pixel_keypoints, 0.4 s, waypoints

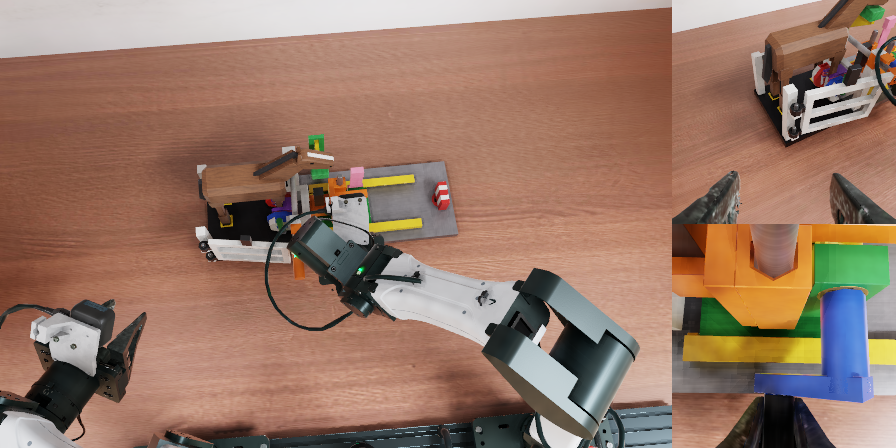R 18 34 905, -5 -23 97, 99 -12 2, 13. L -265 114 691, 32 -63 70, 93 35 -12, 40. Camera 910, 1 -33 -94

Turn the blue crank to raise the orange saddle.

R522558459507521463519518463 L224759500312651500267622500
